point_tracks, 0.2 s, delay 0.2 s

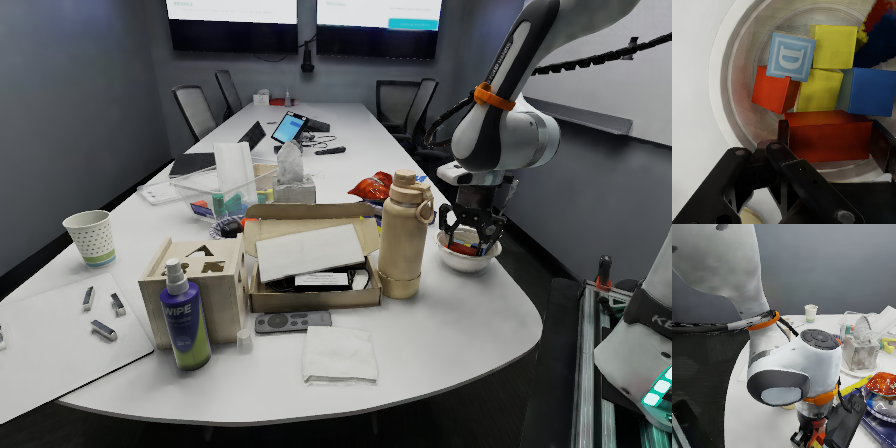R 299 57 782, -3 90 44, 85 26 -47, 59. Camera 447, 2 -90 -44
0: (474.5, 201.0, 0.729)
1: (446.7, 243.7, 0.800)
2: (481.5, 253.5, 0.763)

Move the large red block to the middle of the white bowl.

0: (477.2, 191.5, 0.718)
1: (457.6, 237.9, 0.780)
2: (475.1, 242.6, 0.762)
